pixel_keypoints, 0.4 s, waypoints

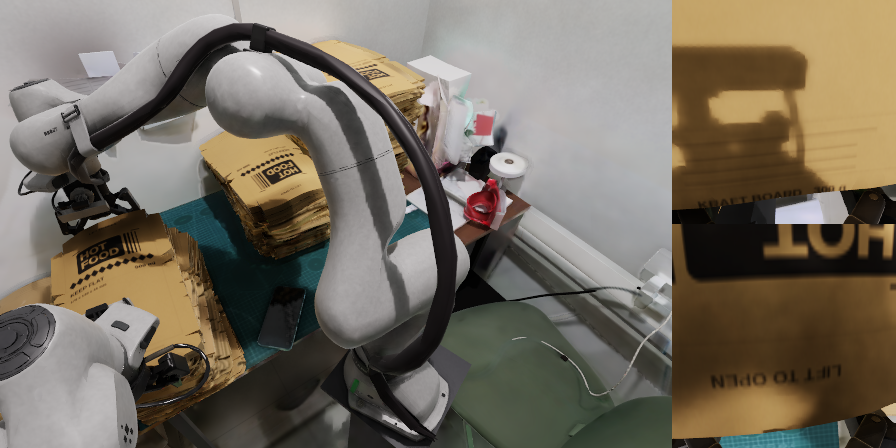R -515 32 841, 8 81 58, -87 34 -36, 91. L -307 280 595, -9 53 84, 87 -36 33, 91. Camera 795, 0 -69 -72

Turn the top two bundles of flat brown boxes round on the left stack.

R283460497329522479278537503 L230743477309741474235768499
